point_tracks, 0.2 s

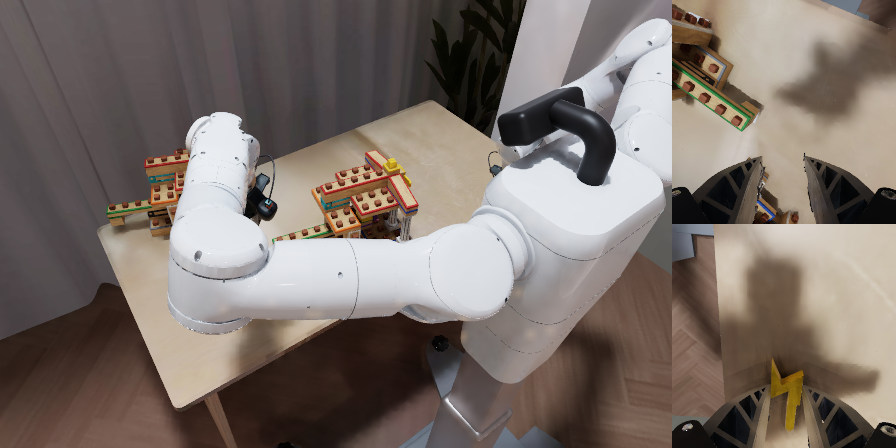R 489 -57 1382, 20 57 80, -62 -56 55, 21. L -176 7 1007, 3 53 85, -54 72 -44, 30. Camera 957, 0 -70 -71
0: (514.8, 175.8, 1.286)
1: (516.8, 207.5, 1.371)
2: (504.9, 199.7, 1.394)
10: (238.3, 192.9, 0.905)
11: (242.2, 236.3, 0.996)
12: (257.2, 218.6, 1.018)

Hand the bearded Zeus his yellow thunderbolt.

0: (514.7, 175.8, 1.286)
1: (513.7, 205.5, 1.377)
2: (507.9, 201.6, 1.388)
10: (238.9, 186.0, 0.902)
11: (248.1, 228.2, 0.996)
12: (262.3, 208.8, 1.015)
